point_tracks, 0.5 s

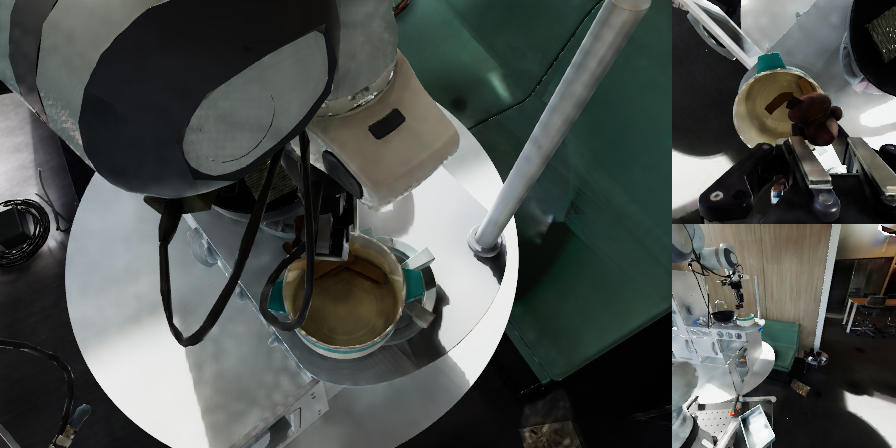R 2 3 469, 6 47 88, 11 -88 47, 36. Camera 805, -1 -45 -89
0: (329.9, 148.4, 0.363)
1: (335.2, 254.5, 0.456)
2: (341.5, 200.8, 0.482)

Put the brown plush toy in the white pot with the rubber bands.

0: (346.3, 221.7, 0.393)
1: (347.1, 287.9, 0.495)
2: (352.9, 269.6, 0.503)
